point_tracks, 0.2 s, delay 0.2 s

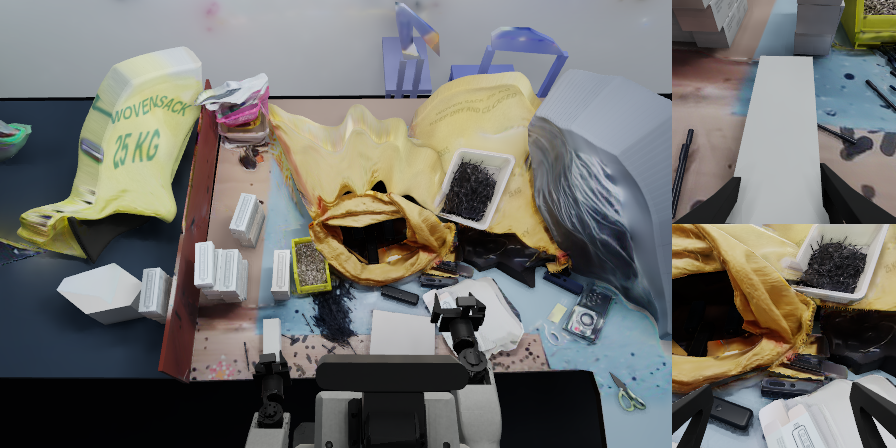R 319 199 1198, 0 -66 75, 100 -2 -1, 89. L -190 396 1322, -11 -54 84, 99 -12 5, 46. Camera 1388, -1 -47 -88
0: (462.8, 334.7, 1.108)
1: (433.2, 297.5, 1.199)
2: (473.3, 296.9, 1.197)
10: (272.3, 389.7, 1.222)
11: (283.8, 354.2, 1.324)
12: (261.8, 357.2, 1.321)

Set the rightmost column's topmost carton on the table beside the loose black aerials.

10: (264.9, 385.5, 1.229)
11: (274.3, 350.5, 1.332)
12: (254.4, 354.1, 1.327)
